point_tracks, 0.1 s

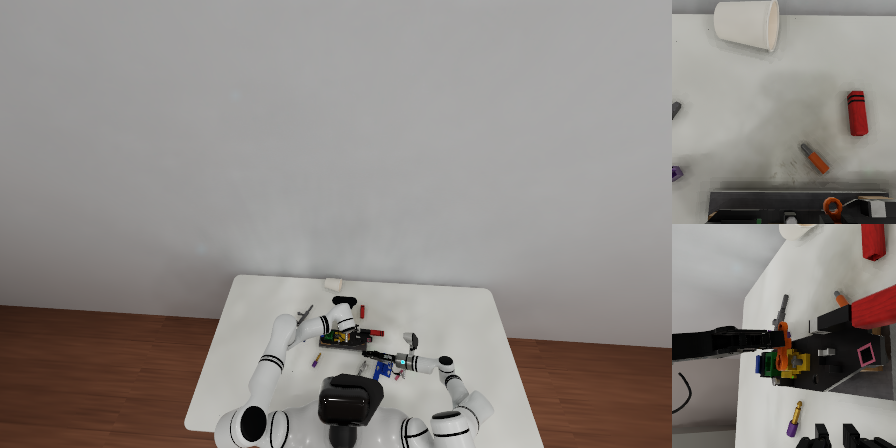R 129 563 1177, -87 6 49, 42 60 68, 16. L 55 472 1220, 2 51 86, 99 8 -7, 11. Camera 1338, 0 -66 -75
0: (392.8, 359.2, 1.118)
1: (364.3, 353.1, 1.164)
2: (367.3, 355.4, 1.189)
10: (348.6, 323.9, 1.117)
11: (351.7, 329.6, 1.219)
12: (344.7, 328.9, 1.221)

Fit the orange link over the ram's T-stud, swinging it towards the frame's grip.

0: (392.7, 359.1, 1.118)
1: (364.2, 353.0, 1.164)
2: (367.2, 355.3, 1.189)
10: (348.6, 324.4, 1.121)
11: (350.3, 329.8, 1.223)
12: (345.9, 329.4, 1.224)
